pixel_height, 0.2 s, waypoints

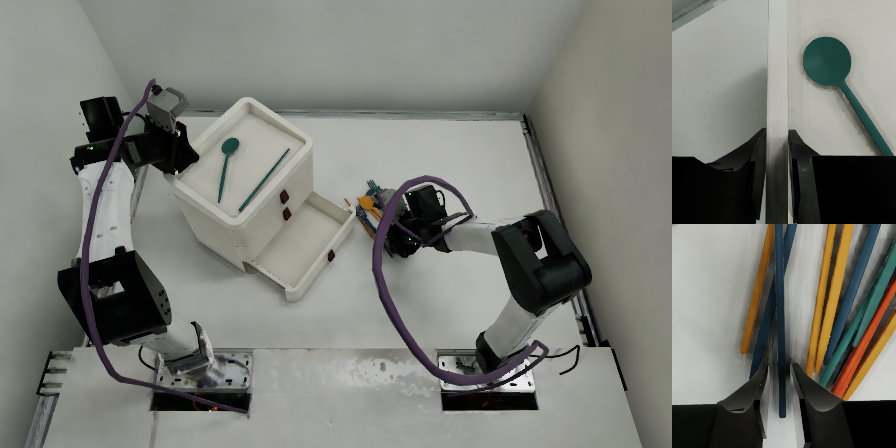R 168 946 489, -42 82 39, 69 0 73, 15. L -294 697 575, 49 51 71, 83 -2 -56, 16. Camera 964, 2 87 50, 100 -2 0

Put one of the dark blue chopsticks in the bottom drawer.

R396246015499500499485 L190152268500499500484
